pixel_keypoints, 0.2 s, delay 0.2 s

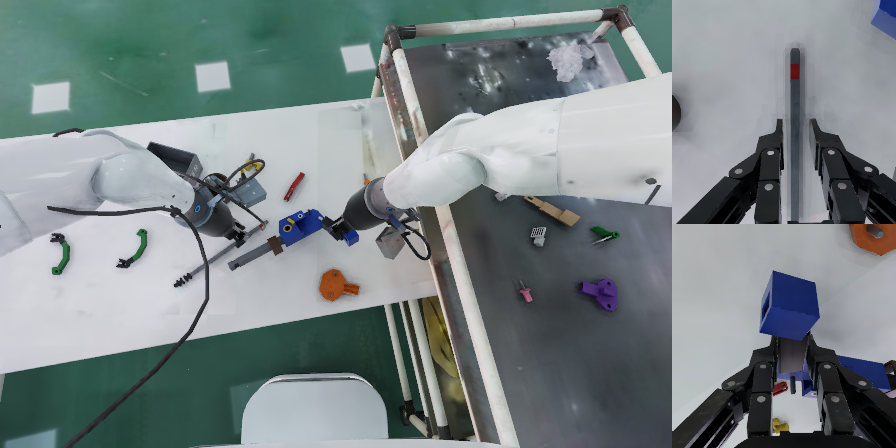R -3 8 770, -35 21 91, -63 67 -39, 23. L -226 22 798, 8 21 97, 63 74 -21, 21. Camera 809, 5 -32 -95

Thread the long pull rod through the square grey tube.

R519487500501501494496509506 L390500518414523516405508514
